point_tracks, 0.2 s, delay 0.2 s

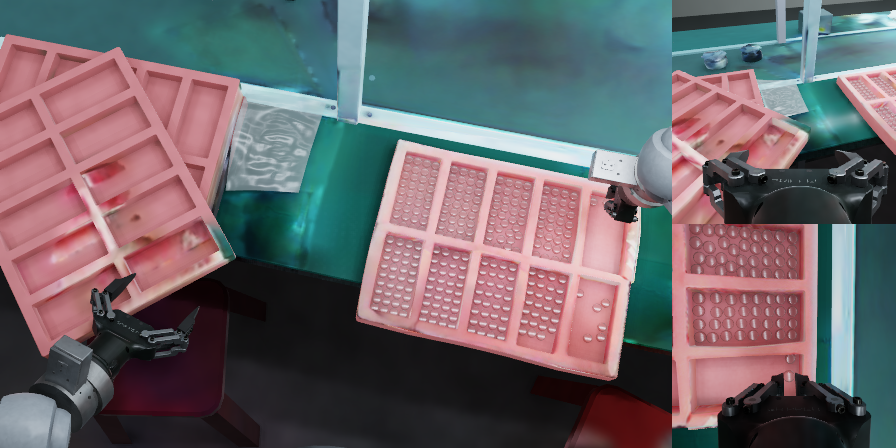R 441 -36 1279, 4 12 99, 22 -97 11, 13. L -236 92 1099, 37 -50 78, 89 44 -13, 102. Camera 1249, 0 -31 -95
0: (632.0, 190.1, 1.159)
1: (605.6, 211.7, 1.277)
2: (609.3, 192.2, 1.280)
10: (117.0, 343.6, 1.005)
11: (204.9, 309.9, 1.091)
12: (130.0, 270.6, 1.107)

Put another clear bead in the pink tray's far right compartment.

0: (626.3, 192.3, 1.185)
1: (601.3, 212.4, 1.302)
2: (604.4, 196.1, 1.305)
